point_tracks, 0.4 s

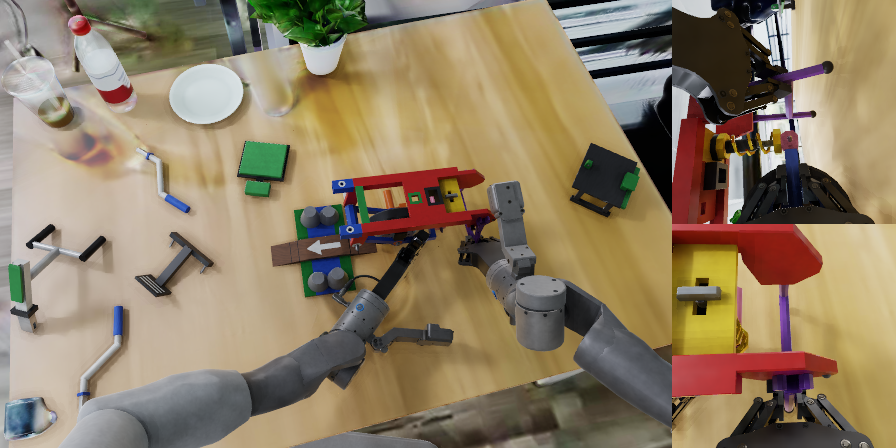R 236 28 895, -8 -33 94, 99 -14 3, 10. L 148 25 900, 60 -72 36, -4 42 90, 12. Camera 878, 0 -43 -90
0: (500.0, 268.9, 0.782)
1: (465.4, 241.6, 0.895)
2: (482.5, 239.1, 0.896)
10: (382.8, 291.8, 0.856)
11: (420.5, 242.0, 0.914)
12: (424.0, 234.7, 0.885)

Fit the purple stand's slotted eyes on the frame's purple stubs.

0: (503.4, 269.4, 0.783)
1: (460.0, 242.1, 0.890)
2: (470.7, 241.5, 0.895)
10: (383.3, 291.9, 0.856)
11: (421.7, 240.9, 0.908)
12: (423.9, 236.2, 0.890)
